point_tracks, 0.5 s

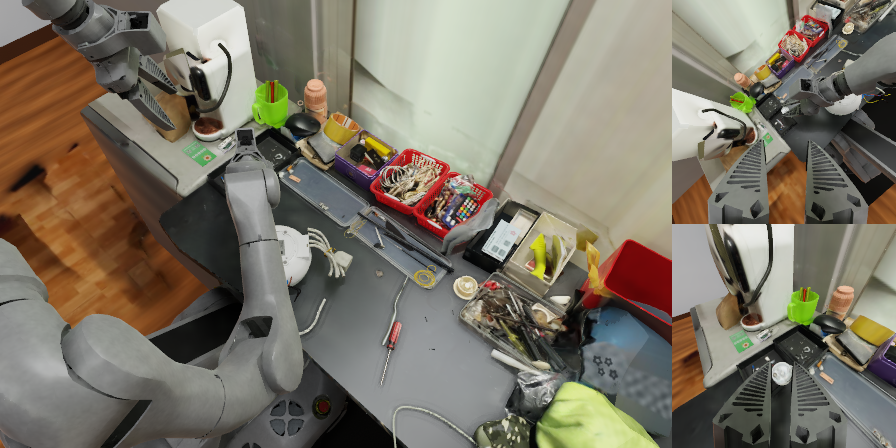R -209 -144 1134, -16 -22 96, 98 -10 14, 35. L -322 -226 891, 25 33 91, 9 93 -36, 74. Camera 955, 1 -56 -83
0: (250.0, 170.9, 1.019)
1: (239.5, 166.4, 1.130)
2: (262.3, 164.5, 1.138)
10: (127.8, 67.0, 0.781)
11: (167.7, 127.8, 0.874)
12: (169.6, 86.9, 0.908)

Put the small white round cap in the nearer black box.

0: (232.8, 168.0, 1.053)
1: (226.3, 165.2, 1.166)
2: (246.3, 162.7, 1.172)
10: (127.8, 67.0, 0.781)
11: (167.6, 128.2, 0.873)
12: (169.6, 86.8, 0.908)
